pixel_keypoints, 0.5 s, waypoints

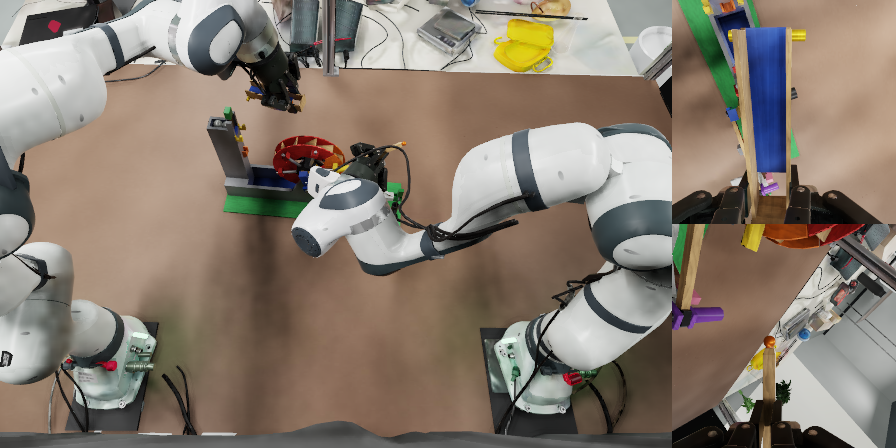R 108 -167 963, 46 -58 67, -50 -80 -34, 9. L -96 -276 923, 29 35 89, 35 -91 24, 31. Camera 1092, 2 -44 -90

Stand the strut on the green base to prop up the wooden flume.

R493451502514404492510394492 L437251512457308506455318511
